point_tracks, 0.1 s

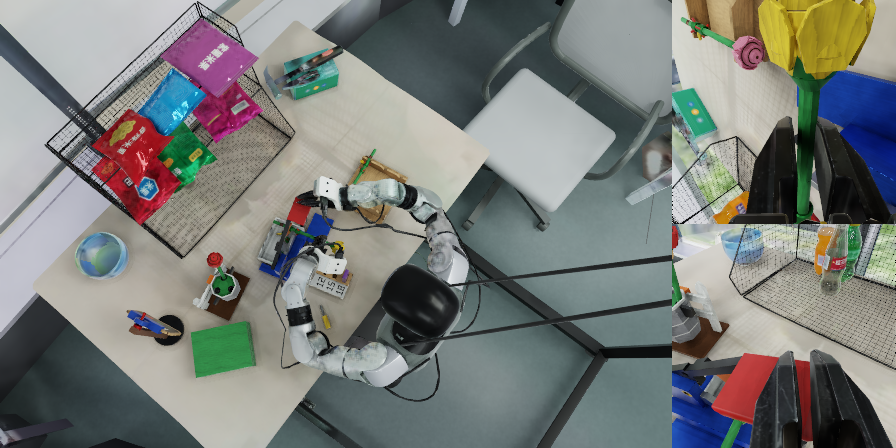R -87 -60 1181, -94 5 33, 5 -96 29, 8. L -39 45 1264, 23 -43 87, -28 82 49, 9. Camera 1331, 0 -28 -96
0: (346.8, 197.1, 1.142)
1: (301.7, 205.7, 1.177)
2: (302.4, 195.2, 1.185)
10: (309.4, 262.7, 1.160)
11: (320.5, 244.7, 1.271)
12: (323.3, 236.1, 1.257)

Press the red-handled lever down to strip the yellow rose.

0: (346.7, 197.1, 1.142)
1: (301.7, 205.5, 1.177)
2: (302.4, 195.4, 1.185)
10: (298.9, 258.1, 1.171)
11: (311.7, 240.6, 1.281)
12: (313.6, 234.6, 1.272)
